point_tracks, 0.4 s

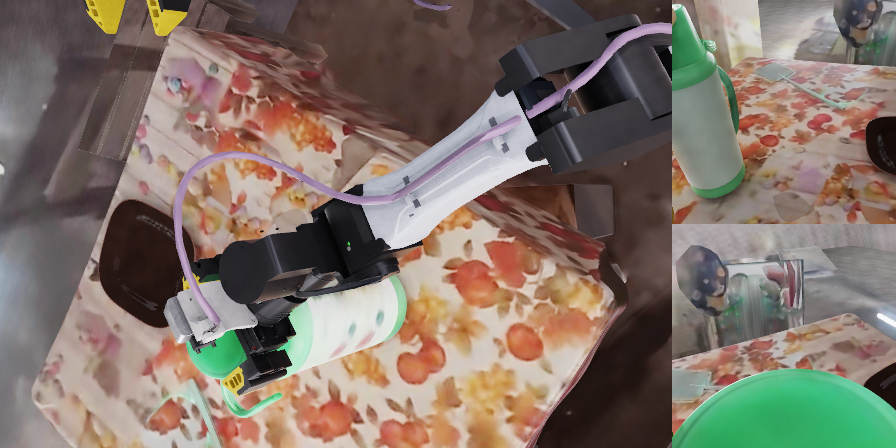R -137 128 761, -67 55 50, -47 -84 29, 94. L -248 -246 837, -6 97 23, -81 -18 56, 94. Camera 711, -56 4 -83
0: (281.3, 284.8, 0.701)
1: (235.4, 384.3, 0.745)
2: (193.2, 294.3, 0.778)
10: (134.3, -79.9, 0.809)
11: (106.4, 23.8, 0.869)
12: (166.2, 25.4, 0.805)

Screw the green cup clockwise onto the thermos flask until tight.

0: (268.9, 258.7, 0.695)
1: (240.3, 377.1, 0.719)
2: (181.3, 298.9, 0.761)
10: (134.6, -80.0, 0.809)
11: (106.5, 23.8, 0.869)
12: (166.5, 25.4, 0.805)
